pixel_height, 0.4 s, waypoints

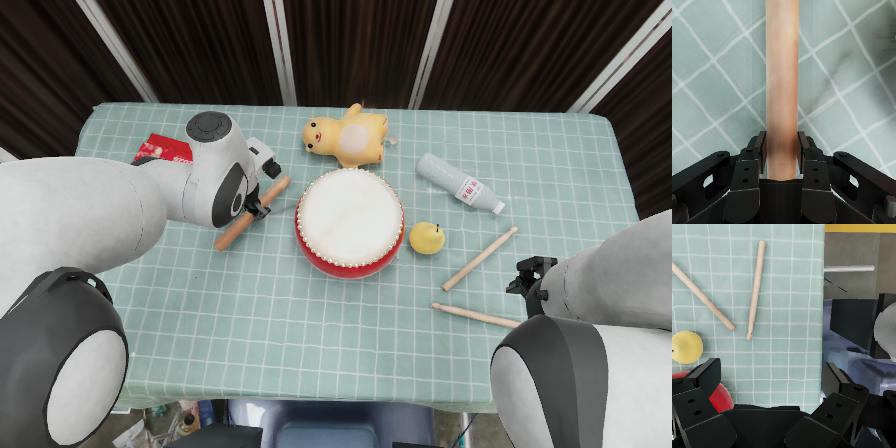R 254 538 56, 1 100 -3, -10 -3 -99, 85. L -195 811 343, 0 100 -1, 77 0 -64, 26. Camera 844, 0 93 36, 100 0 0

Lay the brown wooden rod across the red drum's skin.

L278185192500501499474
